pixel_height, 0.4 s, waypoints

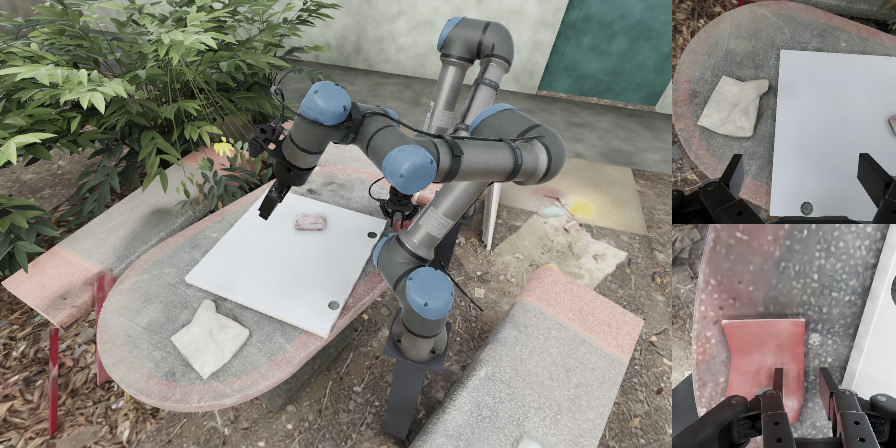R 218 954 1046, 0 100 -1, -98 0 20, 30. L -142 567 685, -43 88 19, 35 -3 94, 88. Camera 982, 0 67 74, 100 0 0

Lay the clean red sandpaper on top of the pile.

R397225022501498500501
